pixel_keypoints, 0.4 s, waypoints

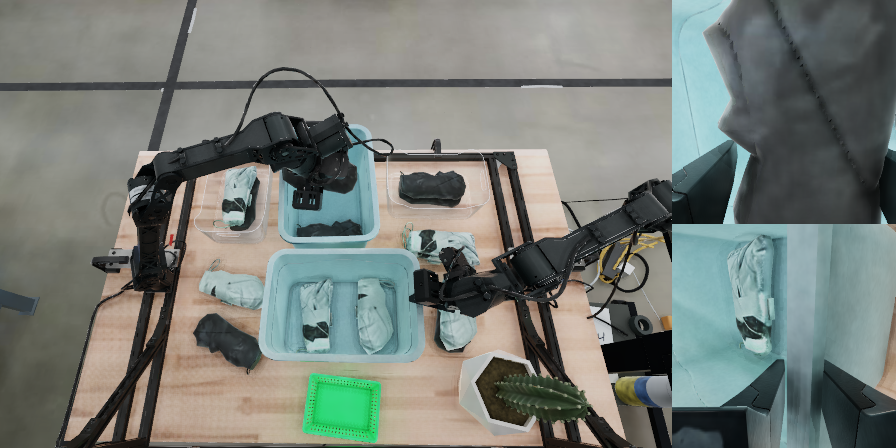R 166 156 762, -67 28 68, 74 29 61, 16. L -38 -118 856, 22 5 97, -10 99 -3, 62. Camera 934, -1 -41 -91

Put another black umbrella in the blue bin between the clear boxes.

R634600500577612506584614494 L483417661491438644490415641
